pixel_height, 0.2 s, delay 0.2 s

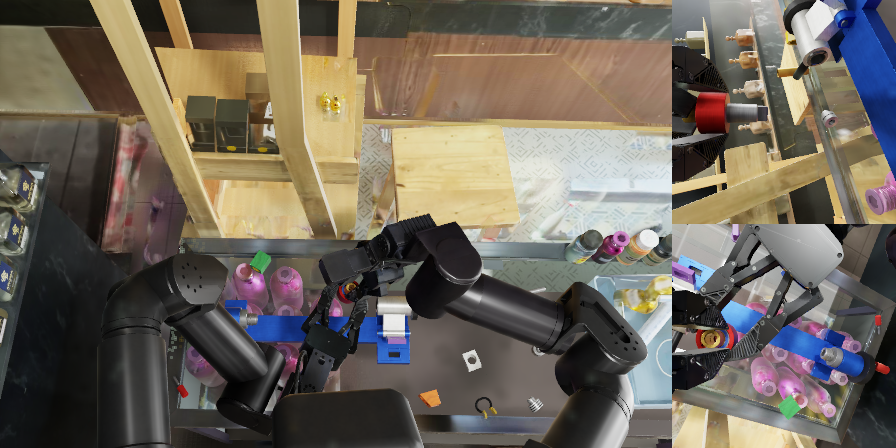R 48 1125 339, -32 95 -4, -36 -8 93, 19. L 46 1154 341, 34 32 88, -90 -15 40, 43. Camera 1342, 2 92 39, 100 -2 0

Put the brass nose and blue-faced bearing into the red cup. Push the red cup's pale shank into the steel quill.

R350288213500500500481 L349291188500500500457
